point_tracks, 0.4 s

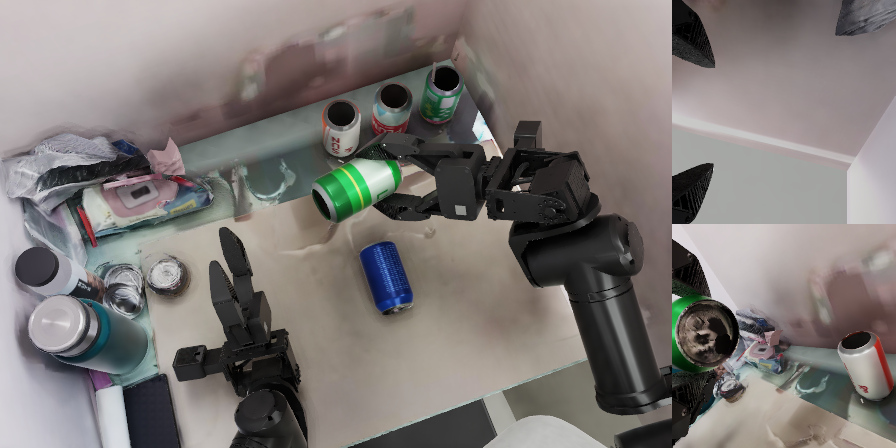R 38 -65 829, -86 -9 49, 23 81 55, 62. L -162 21 829, -25 -86 -44, 4 45 -89, 92. Camera 1023, 0 -31 -95
0: (448.7, 181.2, 0.770)
1: (357.9, 149.5, 0.807)
2: (370.1, 201.1, 0.852)
10: (244.4, 310.1, 0.882)
11: (210.4, 260.1, 0.779)
12: (221.3, 221.2, 0.879)

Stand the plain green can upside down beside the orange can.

0: (449.4, 182.3, 0.770)
1: (359.5, 156.2, 0.810)
2: (368.2, 196.8, 0.844)
10: (246.7, 309.2, 0.881)
11: (215.1, 257.6, 0.778)
12: (225.6, 219.6, 0.879)
